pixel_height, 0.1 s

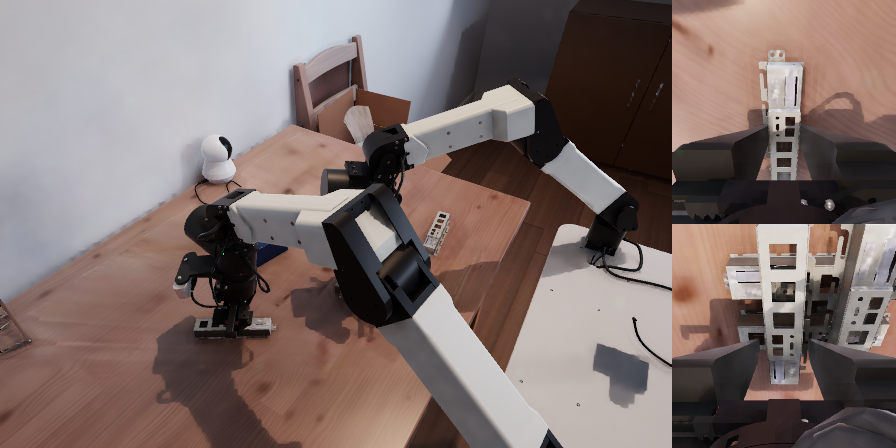R 42 584 578, -12 97 -21, 85 -1 -53, 39. L -171 610 489, -15 99 -2, 4 -1 -100, 28. Camera 628, 0 62 78, 100 0 0

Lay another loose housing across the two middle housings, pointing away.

R360277042500501500502 L236323020500500500472
